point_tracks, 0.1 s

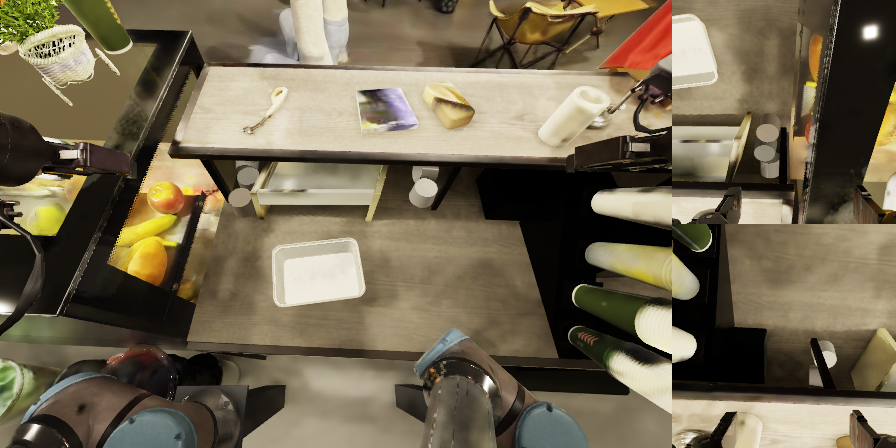R 386 -89 410, 2 -4 100, -100 0 2, 88. L -343 -79 411, 0 -2 100, -100 -1 0, 88. Camera 747, 0 -46 -89
0: (705.9, 142.8, 0.290)
1: (636.6, 162.8, 0.409)
2: (561.9, 163.5, 0.411)
10: (6.3, 150.3, 0.291)
11: (66.3, 170.3, 0.411)
12: (139.3, 170.7, 0.411)

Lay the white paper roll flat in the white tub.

0: (700.5, 143.0, 0.294)
1: (636.9, 159.6, 0.411)
2: (561.3, 158.8, 0.416)
10: (-1.4, 139.3, 0.291)
11: (61.1, 166.4, 0.411)
12: (133.9, 167.4, 0.411)
